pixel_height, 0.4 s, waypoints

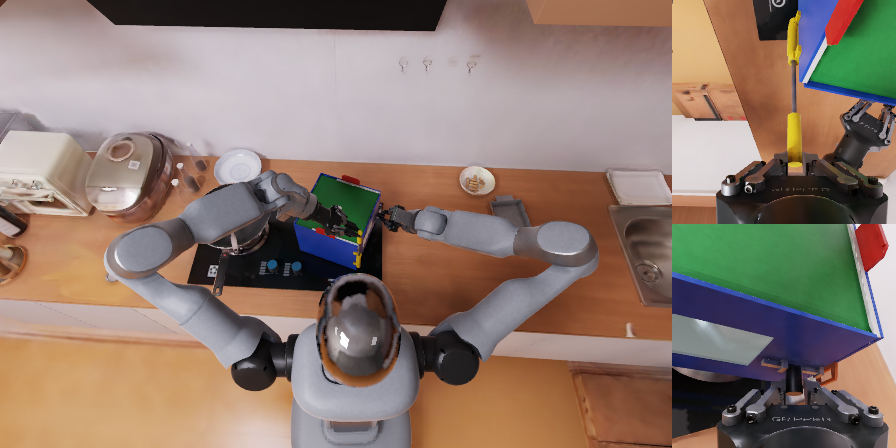R 141 1126 671, -40 73 56, 34 -45 83, 18. L 46 946 502, 76 64 -9, 11 2 99, 15. Camera 1257, -2 87 49, 100 2 0

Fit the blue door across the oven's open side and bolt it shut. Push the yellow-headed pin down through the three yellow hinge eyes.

R382216132500500500482 L359240273500500501485
